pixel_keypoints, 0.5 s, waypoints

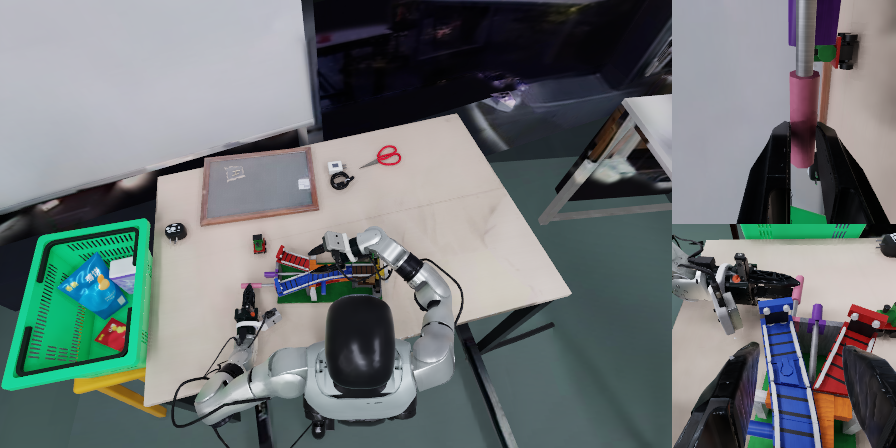R -57 99 1017, -90 34 28, -17 -85 51, 49. L -238 179 1091, -4 -86 51, 3 51 86, 13. Camera 1095, -2 -51 -86

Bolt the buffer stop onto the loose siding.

R520534500480577498476537502 L411660499417598495415594505
